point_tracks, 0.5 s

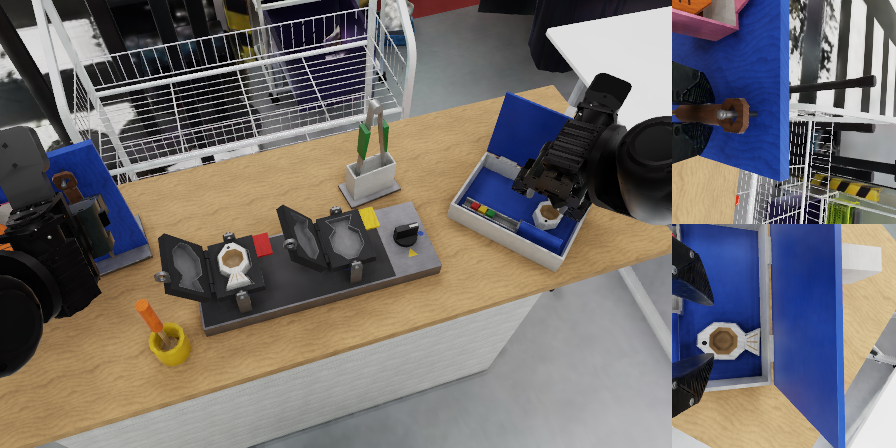R 336 -35 835, 23 23 94, 81 49 -32, 48. L -342 -26 704, -33 -27 90, 91 -35 23, 16. Camera 835, 0 -56 -83
0: (558.9, 178.9, 0.722)
1: (526.4, 192.3, 0.846)
2: (566.6, 212.4, 0.824)
10: (70.5, 229.6, 0.596)
11: (95.5, 200.5, 0.708)
12: (67.8, 209.6, 0.700)

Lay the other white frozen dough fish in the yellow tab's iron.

0: (567.6, 178.9, 0.728)
1: (535.3, 192.6, 0.853)
2: (574.7, 213.3, 0.830)
10: (70.4, 229.6, 0.596)
11: (89.2, 202.5, 0.707)
12: (74.0, 207.6, 0.702)
